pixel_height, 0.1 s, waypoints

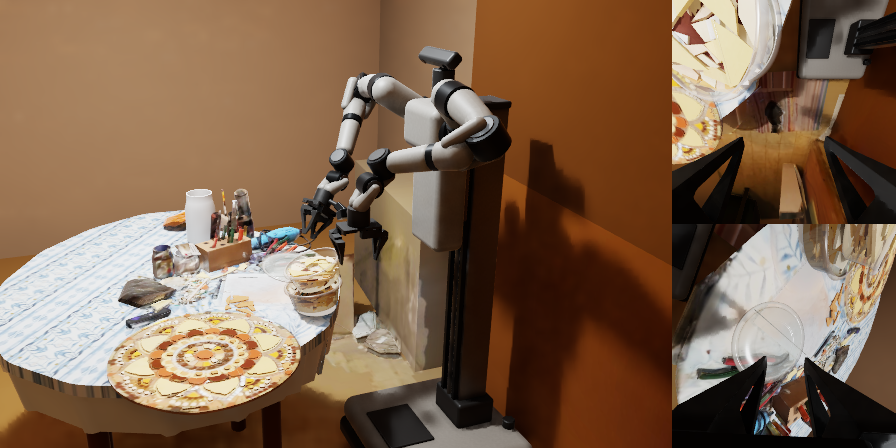R -79 746 1963, -36 79 -49, -52 -61 -60, 41. L 56 688 1635, 0 100 -1, 94 0 34, 89. Camera 870, 0 34 94, 100 0 0

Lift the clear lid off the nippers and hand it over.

R312238100497503504489 L357257183
